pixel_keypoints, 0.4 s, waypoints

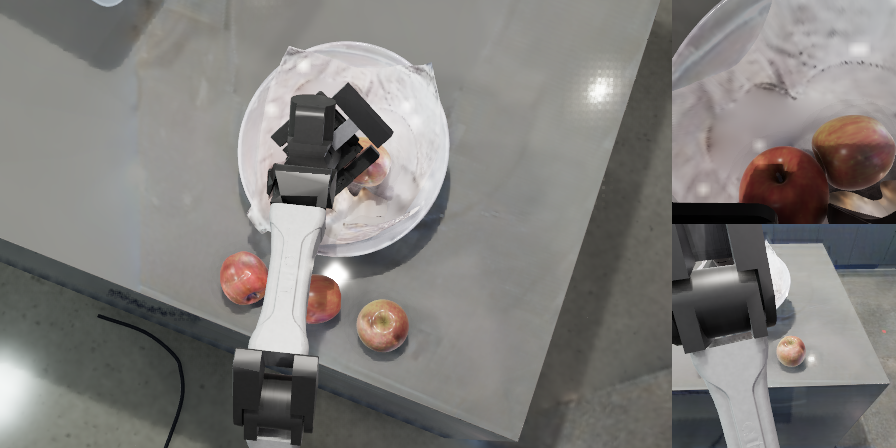R -35 -108 1254, 19 -38 91, 68 72 15, 72. Camera 1301, 0 -24 -97

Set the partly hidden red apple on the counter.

R444432441443351440483400441
